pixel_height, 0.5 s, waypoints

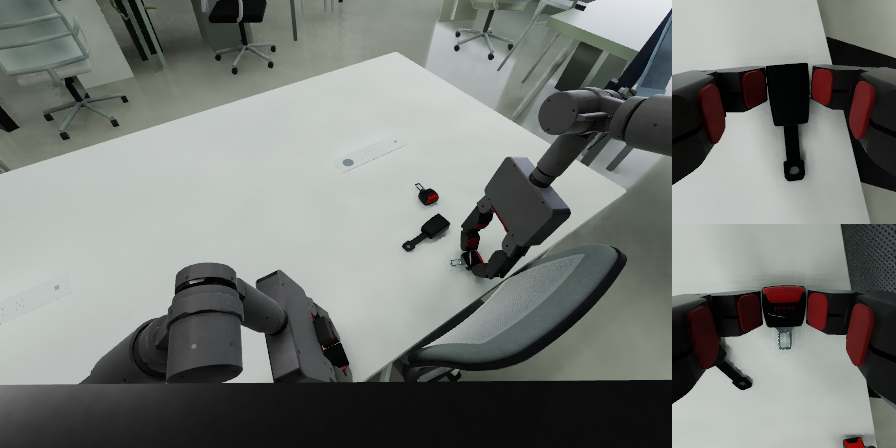R 376 743 466, -14 99 -3, 16 -1 -99, 32. L 2 737 212, 32 94 10, 26 2 -97, 30. Base. Head 0 52. Camera 765, 0 79 62, 100 0 0

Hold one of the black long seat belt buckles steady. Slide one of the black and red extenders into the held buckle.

R470261024500500500490 L335356024498500501490
